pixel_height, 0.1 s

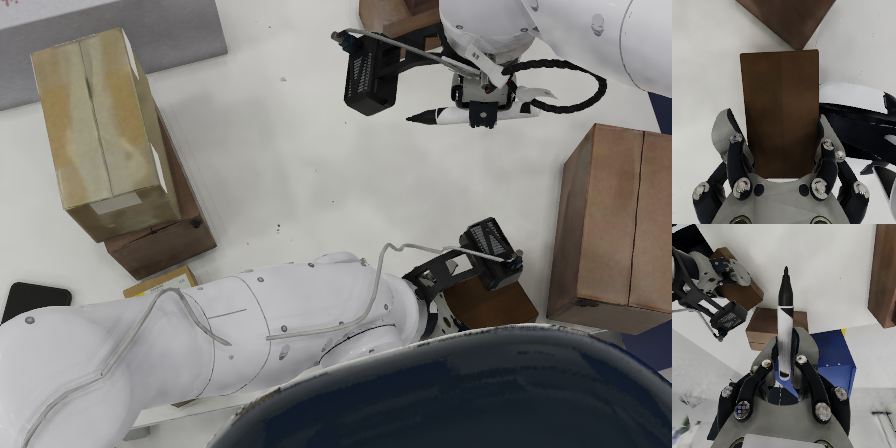R 142 760 336, 12 99 -7, 10 5 99, 16. L 146 970 175, 58 81 14, 41 -14 -90, 92. Camera 1045, 0 96 28, 100 0 0

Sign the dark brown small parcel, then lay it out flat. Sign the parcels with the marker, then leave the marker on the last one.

R482111285500500500484 L468315068510520505476
